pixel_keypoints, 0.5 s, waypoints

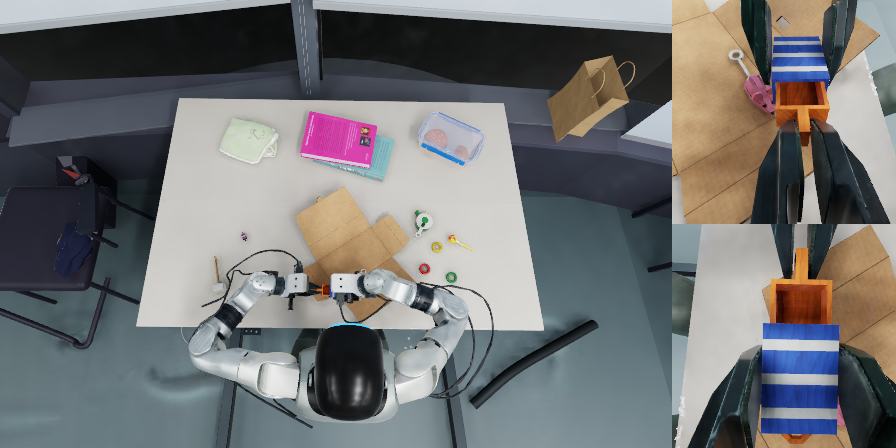R -1 188 1000, -68 27 68, 0 -93 36, 36. L -53 186 994, 87 19 46, -2 94 -35, 6. Camera 1079, 1 -33 -94

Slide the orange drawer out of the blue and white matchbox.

R531590500500612502500587498 L434591498475602500476593497
